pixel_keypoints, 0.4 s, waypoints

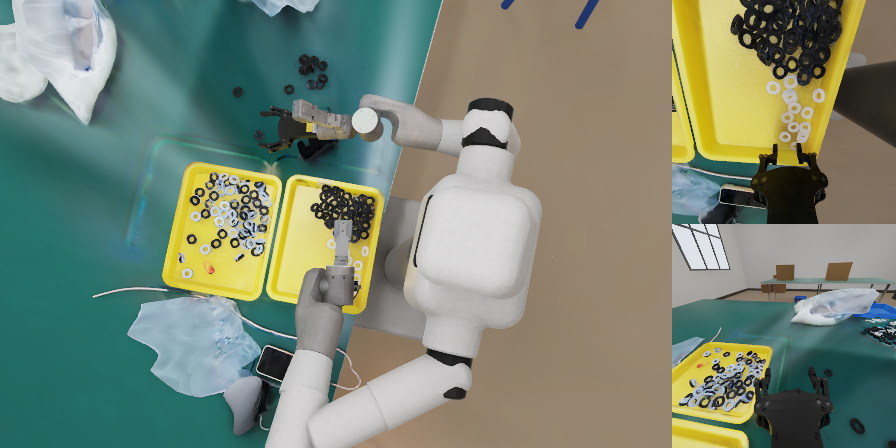R -171 -229 1346, -97 -1 26, 4 -99 11, 70. L 9 154 1398, 0 10 99, 100 4 -1, 35. Camera 1465, 0 -11 -99

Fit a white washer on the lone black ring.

L503596534511598531494593531
